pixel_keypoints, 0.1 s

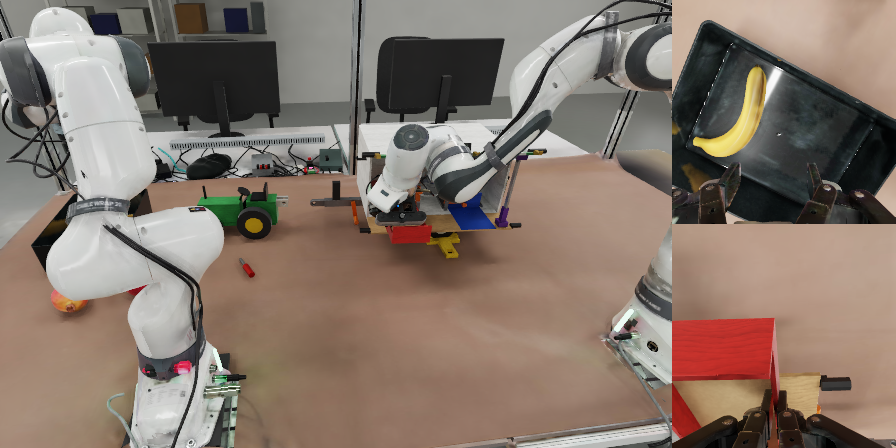R 147 -7 1103, -3 49 87, -100 4 -5, 4. L -732 -110 1173, -2 84 54, 62 43 -66, 59. Camera 723, 1 -85 -53

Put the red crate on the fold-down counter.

R559462512555495511549495512 L245389500261454497256437502
